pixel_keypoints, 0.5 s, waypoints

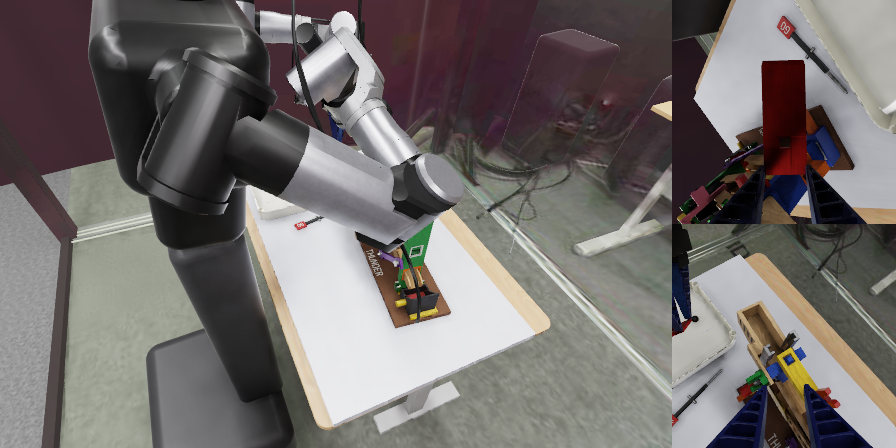R 85 -209 876, 34 7 94, 94 8 -34, 29. L 2 -224 1059, -7 99 13, 30 -10 95, 32. Camera 821, 0 -69 -72

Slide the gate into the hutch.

R522336501525363502549363500 L510282461517350419511347451
